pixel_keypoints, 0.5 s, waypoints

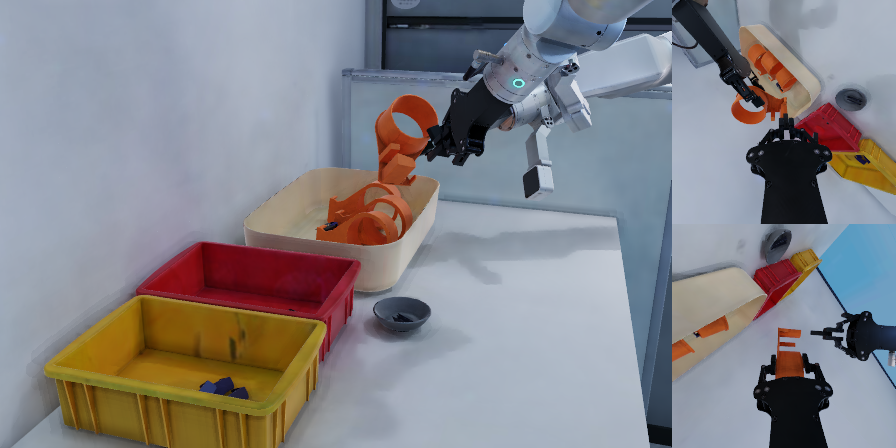R 134 -119 1024, -84 34 -42, 32 -32 -89, 48. L 140 -102 926, -37 43 83, 5 90 -44, 8. Camera 453, 0 -94 -35

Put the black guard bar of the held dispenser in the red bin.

R657340499591380480598370519 L656308495606397499604376494
